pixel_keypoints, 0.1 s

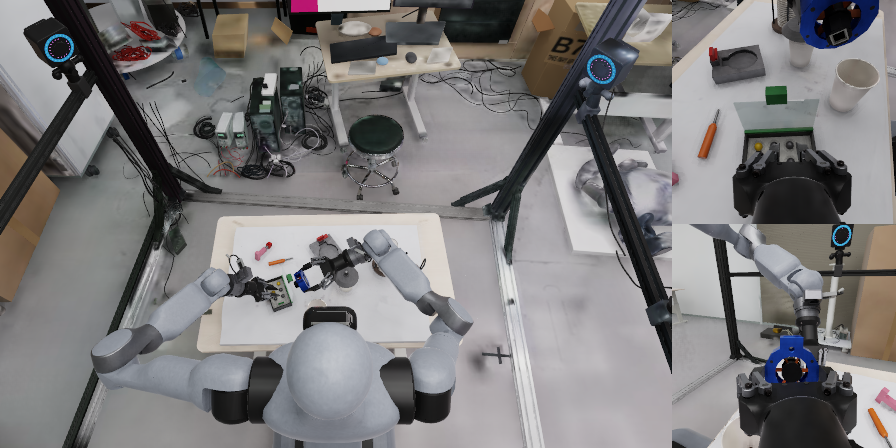R -118 200 1371, -89 44 5, -36 -79 50, 76. L -225 260 1496, 57 25 78, 35 79 -50, 25. Camera 1459, 0 -54 -84

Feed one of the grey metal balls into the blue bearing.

R497563500469595507464575493 L419599503442612506440600502
